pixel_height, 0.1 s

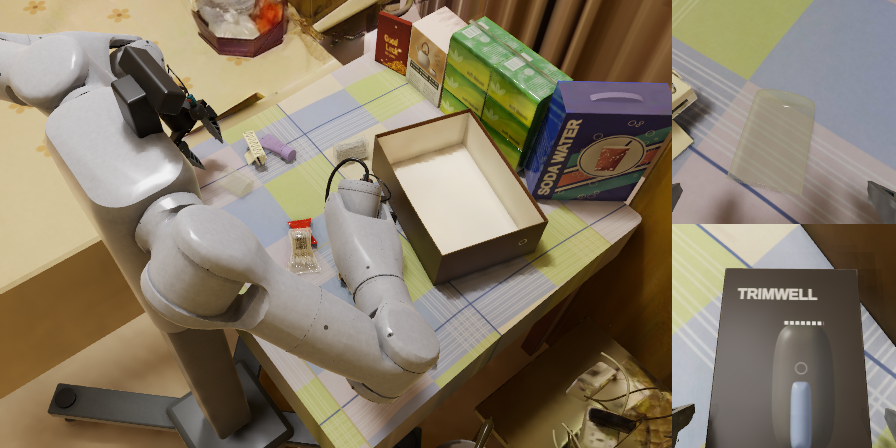R 64 1108 782, 11 85 51, 98 0 -21, 82. L -276 1080 937, 50 85 -18, -35 0 -94, 83. Camera 1174, 0 82 57, 100 0 0

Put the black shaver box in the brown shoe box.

R364219049500500500500 L210153094500500500500
